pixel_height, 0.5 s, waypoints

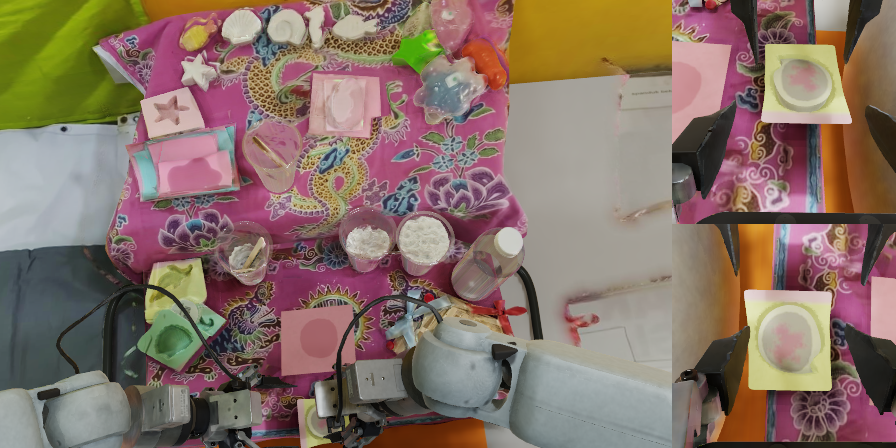R -16 996 118, -49 87 -6, -13 0 99, 60. L -59 1003 116, 76 64 8, 11 0 -99, 81. Camera 1054, 0 93 38, 100 0 0

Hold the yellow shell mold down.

R325416058500501500501 L297421044501502500499
